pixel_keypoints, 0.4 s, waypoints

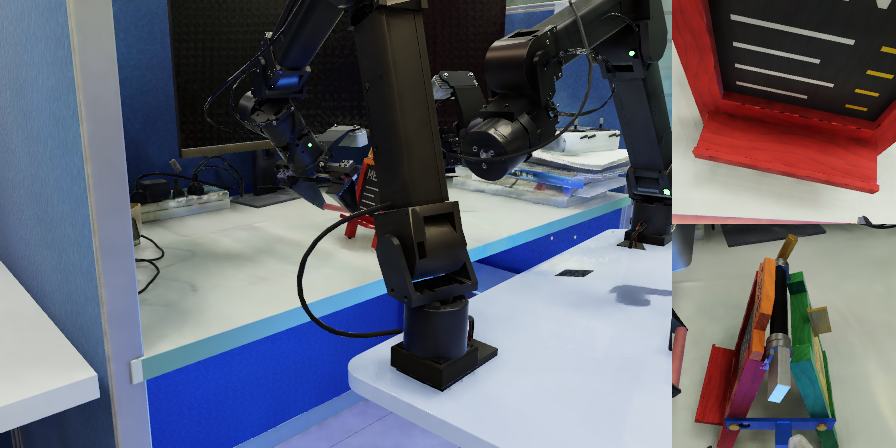R 143 -93 782, -48 13 87, 85 -14 50, 26. L 1 -31 868, 47 68 57, 67 15 -73, 73. Camera 267, 0 -97 -26

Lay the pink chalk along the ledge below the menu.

R659371500586406500610402500 L467382505519467513503458484
